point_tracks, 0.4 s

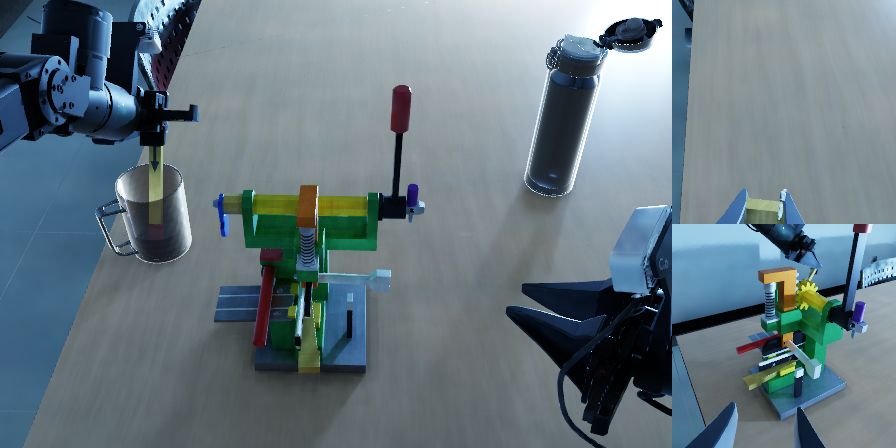R 153 63 544, -82 -27 50, 56 -51 65, 27. L -216 -117 835, 20 -1 98, 98 5 -20, 16. Camera 600, 0 -76 -65
0: (700.7, 362.0, 0.484)
1: (521.2, 323.3, 0.529)
2: (544.3, 287.8, 0.559)
10: (101.0, 111.0, 0.717)
11: (168.7, 126.4, 0.831)
12: (140.8, 125.6, 0.838)

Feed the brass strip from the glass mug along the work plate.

0: (700.6, 361.9, 0.484)
1: (520.8, 323.7, 0.528)
2: (544.3, 287.5, 0.560)
10: (98.0, 102.0, 0.713)
11: (160.5, 118.0, 0.828)
12: (144.9, 117.6, 0.832)
